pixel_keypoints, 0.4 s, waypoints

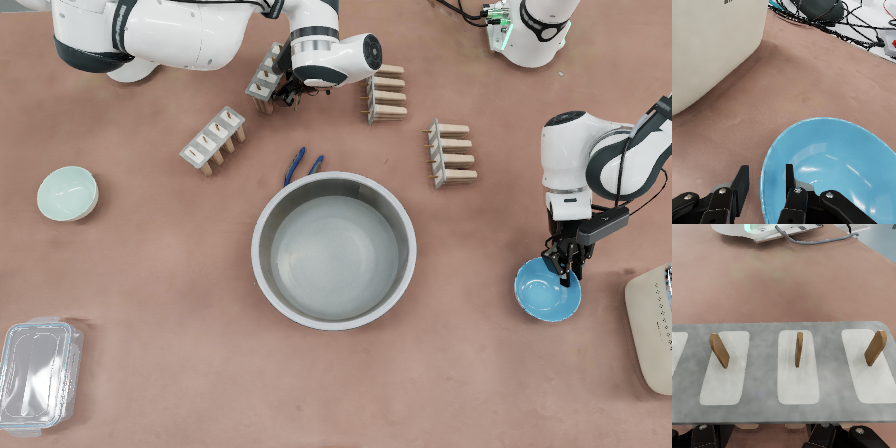R -147 -350 1193, -63 -4 78, 41 -87 28, 61. L 504 116 1001, 23 89 39, -88 36 -32, 34. Camera 1042, -3 -32 -95

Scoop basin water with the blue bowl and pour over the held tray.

R470282500439306505447287495 L731506500729583506736578495
